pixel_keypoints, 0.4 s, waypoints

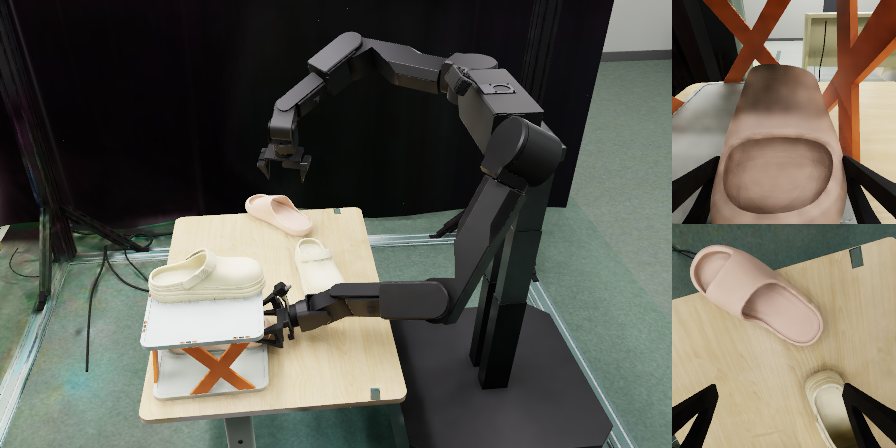R -148 -139 1830, -1 71 70, 99 11 -10, 98. L -200 249 1538, -97 23 1, -12 -55 82, 92. Camera 1122, 0 -83 -56

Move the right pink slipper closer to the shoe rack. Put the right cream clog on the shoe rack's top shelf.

R448380500428426500471432500 L467633500419626502420676498
